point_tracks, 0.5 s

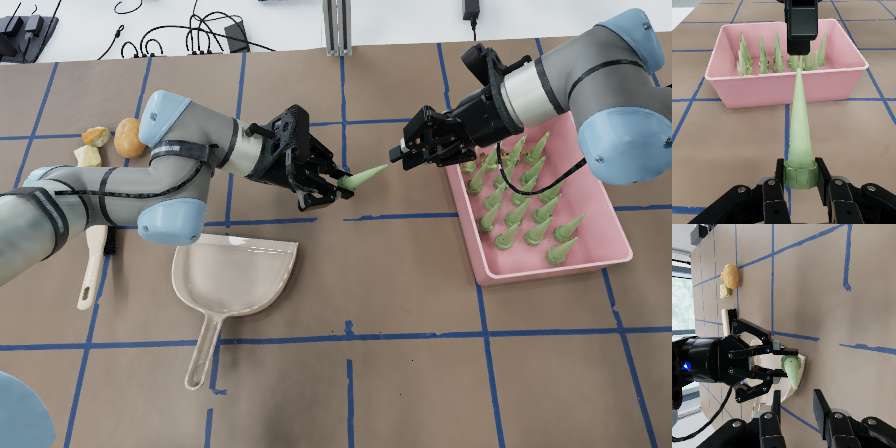R 103 -101 661, -73 31 61, 69 29 67, 32. L 16 -65 735, 79 23 56, 3 91 -41, 31. Camera 797, -5 -41 -91
0: (475.9, 122.5, 0.587)
1: (393.2, 151.1, 0.644)
2: (413.0, 164.3, 0.679)
10: (284.8, 163.8, 0.667)
11: (346.0, 198.9, 0.725)
12: (344.8, 172.6, 0.746)

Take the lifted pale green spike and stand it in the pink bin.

0: (454.4, 133.0, 0.608)
1: (376.1, 159.8, 0.665)
2: (396.1, 172.1, 0.700)
10: (284.7, 163.9, 0.667)
11: (345.6, 191.1, 0.730)
12: (345.1, 180.7, 0.739)
